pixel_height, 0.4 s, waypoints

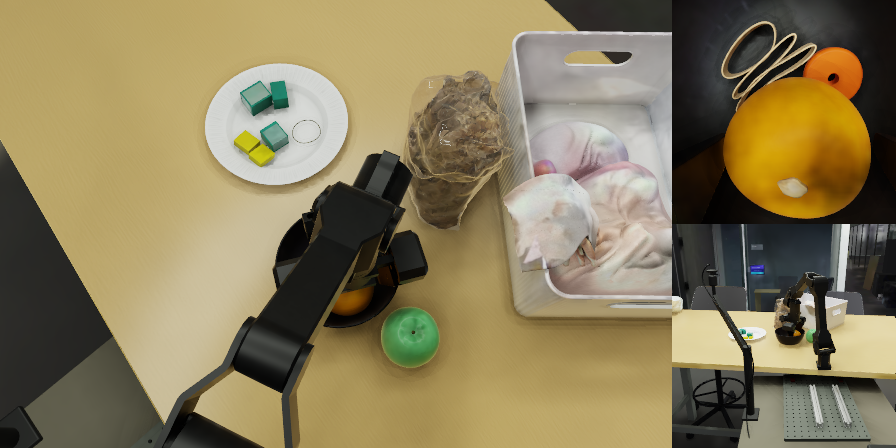R 24 719 187, 0 100 0, 97 0 25, 86. Camera 764, 1 93 36, 100 -1 0

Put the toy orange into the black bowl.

R349285053500500500501
